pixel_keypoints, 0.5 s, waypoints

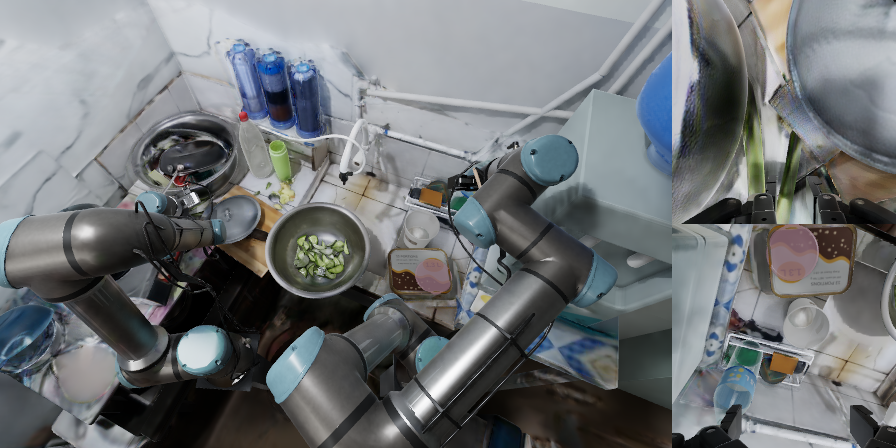R 331 -86 794, 4 3 100, -100 -6 4, 88. L -542 -34 1217, -8 8 99, 47 88 -3, 28. Camera 1077, -1 -49 -87

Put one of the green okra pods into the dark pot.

L344482518360497517353477517
